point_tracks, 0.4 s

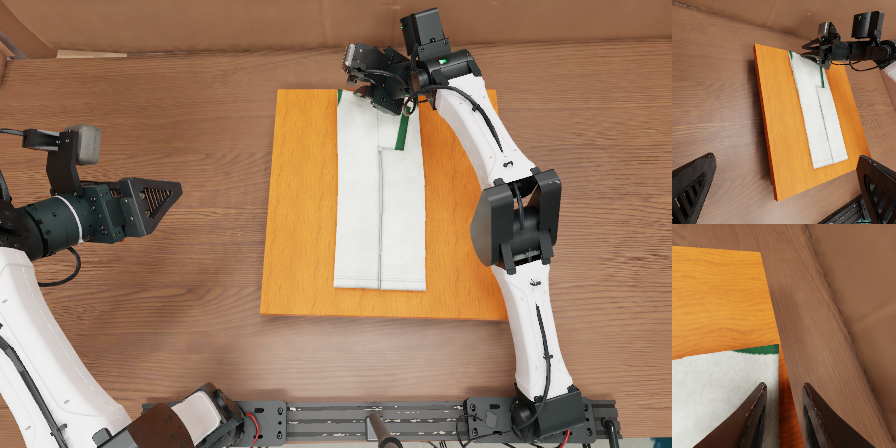R 50 -257 910, -61 -11 79, 24 -97 5, 26. L -241 -39 611, 54 -34 77, 82 2 -57, 97. Camera 888, -4 -33 -94
0: (408.2, 79.8, 0.815)
1: (359.3, 99.5, 0.909)
2: (365.1, 76.1, 0.911)
10: (52.2, 225.5, 0.518)
11: (175.4, 192.3, 0.578)
12: (119.9, 193.6, 0.644)

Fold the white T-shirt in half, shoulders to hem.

0: (405.5, 85.9, 0.825)
1: (358.2, 104.3, 0.918)
2: (362.9, 85.5, 0.921)
10: (52.4, 225.5, 0.518)
11: (175.8, 192.4, 0.577)
12: (119.8, 193.6, 0.644)
